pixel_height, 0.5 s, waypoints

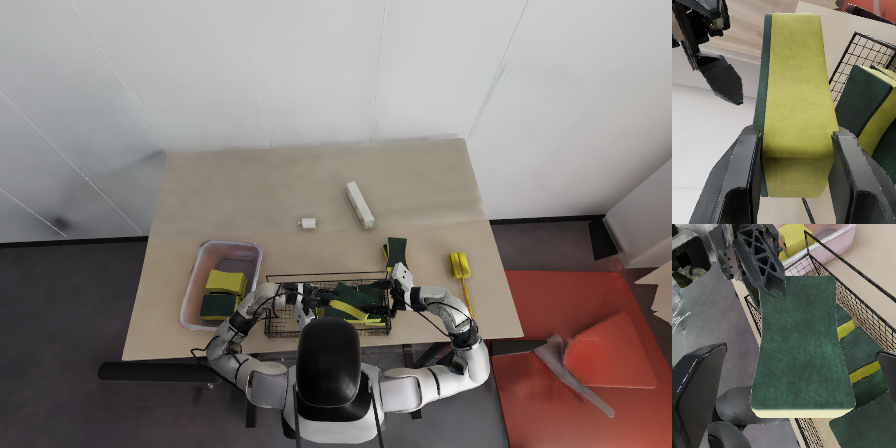R 70 889 306, -91 37 15, 31 41 86, 79. L -14 918 306, 96 29 0, -28 90 -33, 28. Camera 1110, -2 86 50, 100 2 0

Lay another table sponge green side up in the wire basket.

R351299189497498497501 L337300192500500500483
